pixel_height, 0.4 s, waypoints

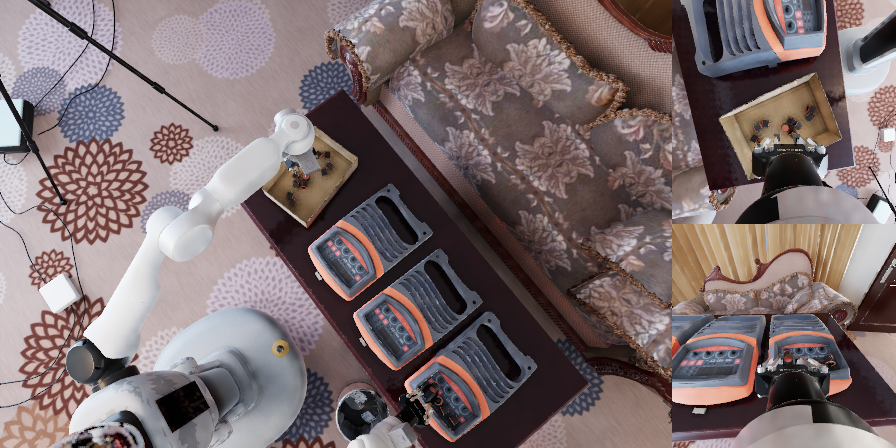R 266 1354 -180, 65 62 45, 57 1 -82, 22. L -96 1371 440, 0 100 0, -89 0 -45, 30. Camera 1447, 0 98 20, 100 0 0

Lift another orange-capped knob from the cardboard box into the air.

R433389100500500500514 L306175033500500500501
